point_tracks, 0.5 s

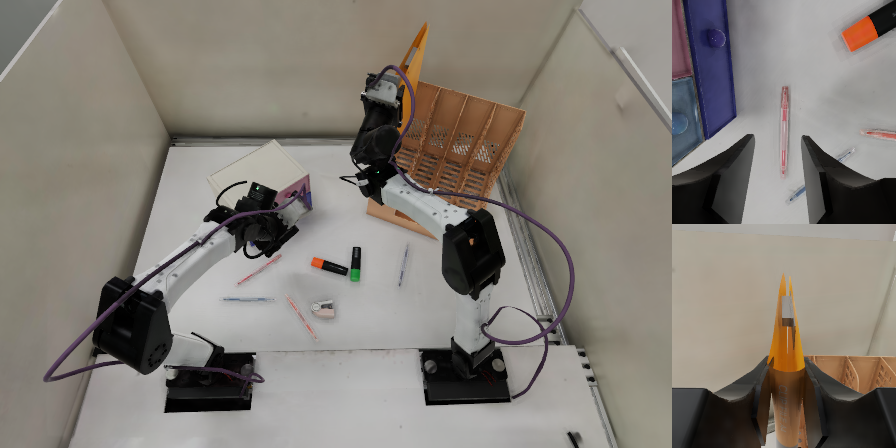R 133 -303 818, 38 -91 13, 91 35 -22, 20. L -160 41 947, 28 7 96, 63 74 -24, 41. Camera 969, 1 -52 -85
0: (376.0, 134.8, 0.802)
1: (387.3, 84.5, 0.822)
2: (404.6, 89.3, 0.813)
10: (249.9, 238.5, 0.832)
11: (280.5, 249.1, 0.940)
12: (266.6, 231.3, 0.955)

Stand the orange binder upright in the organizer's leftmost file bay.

0: (374.1, 139.5, 0.824)
1: (388.4, 92.0, 0.845)
2: (396.8, 94.0, 0.840)
10: (235.6, 246.9, 0.893)
11: (255.8, 273.0, 0.987)
12: (243.5, 256.7, 1.011)
